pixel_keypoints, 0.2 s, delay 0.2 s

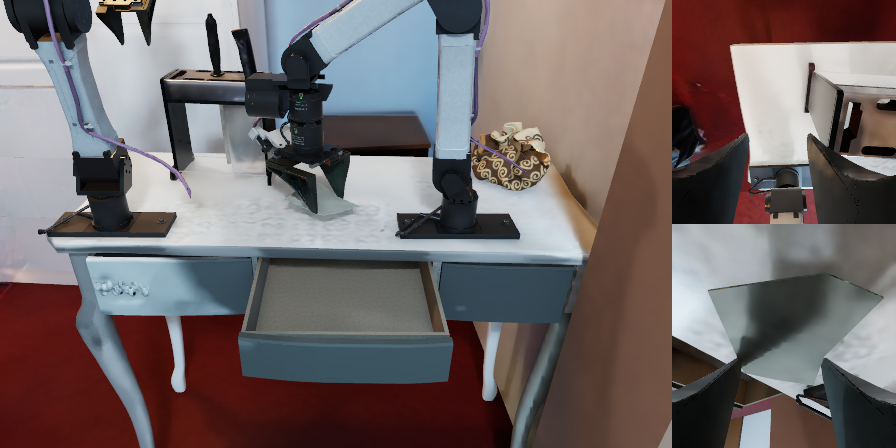R -21 -47 948, 2 86 50, 64 -40 66, 69. L -400 -373 1037, 3 52 86, 100 3 -6, 50. Camera 489, 0 -86 -51

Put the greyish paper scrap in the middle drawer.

R489375489476481493503456487 L275143498319220499282221499
